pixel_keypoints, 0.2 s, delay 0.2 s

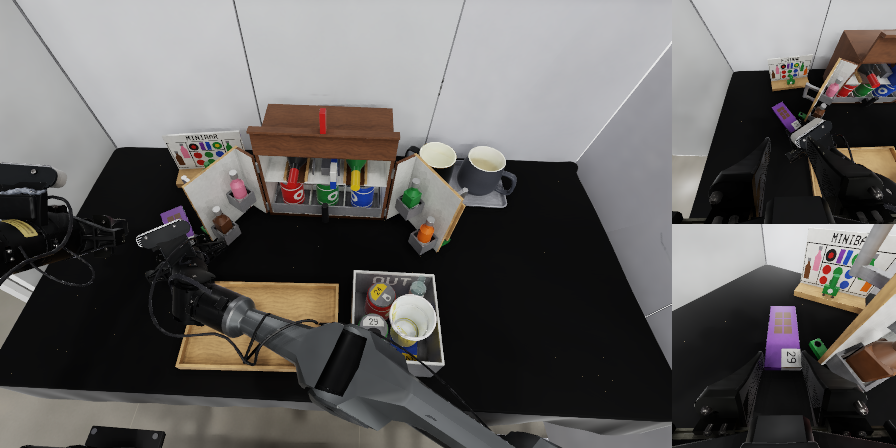R -306 45 696, -44 -28 85, 85 -43 29, 47. L -341 3 501, 3 -14 99, 100 4 -2, 45. Camera 638, 0 -57 -82

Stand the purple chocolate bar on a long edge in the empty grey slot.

R354567495335540497364521493 L193527500292505500246502500
